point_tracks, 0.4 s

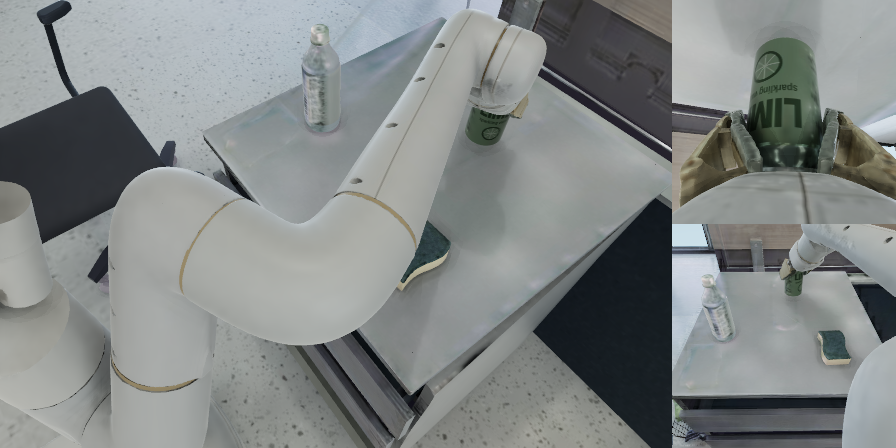R 264 -202 819, 32 -2 95, -86 -42 28, 69. Camera 669, 0 -56 -83
0: (493.8, 84.4, 0.705)
1: (520.5, 111.7, 0.806)
2: (469.7, 92.9, 0.831)

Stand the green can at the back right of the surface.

0: (515.8, 99.7, 0.679)
1: (536.5, 126.7, 0.779)
2: (509.6, 112.2, 0.797)
